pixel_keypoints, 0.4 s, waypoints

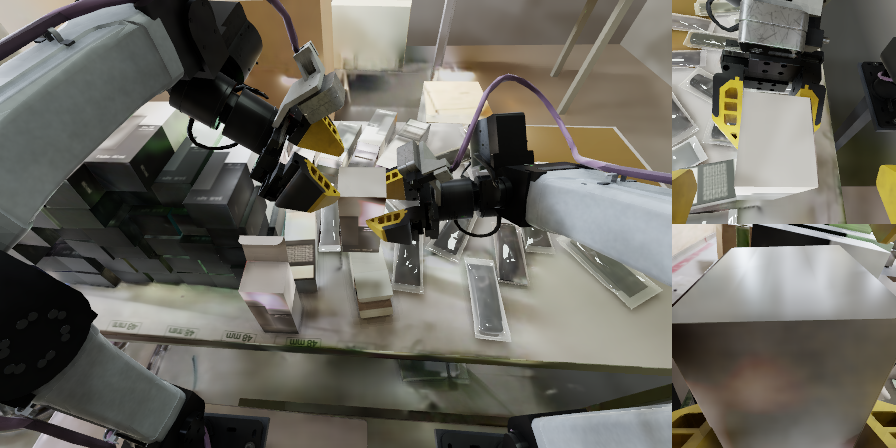R 57 -25 458, -96 8 26, 6 -86 50, 47. L -4 -69 390, 83 42 36, -7 72 -69, 93. Camera 550, -4 -63 -78

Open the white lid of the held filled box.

R623463501538502502538449497 L424361558505477554510393549
